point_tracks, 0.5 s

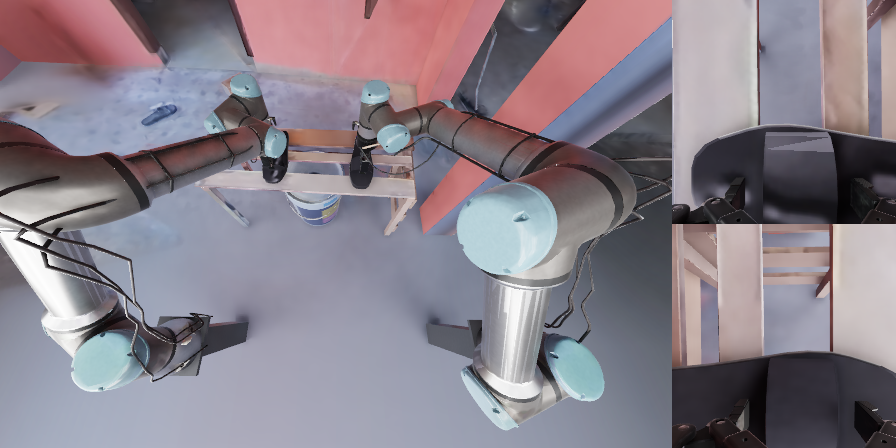R 109 -245 861, 0 38 93, -7 92 -38, 88. L -255 -267 870, 0 38 92, 7 -92 38, 87. Camera 1178, -1 -38 -92
0: (366.7, 142.5, 0.749)
1: (363.1, 153.6, 0.881)
2: (362.4, 175.1, 0.840)
10: (265.4, 137.3, 0.759)
11: (276.6, 149.4, 0.891)
12: (271.9, 170.2, 0.850)

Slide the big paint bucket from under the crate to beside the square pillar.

0: (375.6, 130.8, 0.669)
1: (370.1, 145.0, 0.800)
2: (369.7, 168.2, 0.760)
10: (255.8, 127.4, 0.676)
11: (269.8, 142.2, 0.807)
12: (264.2, 165.0, 0.766)
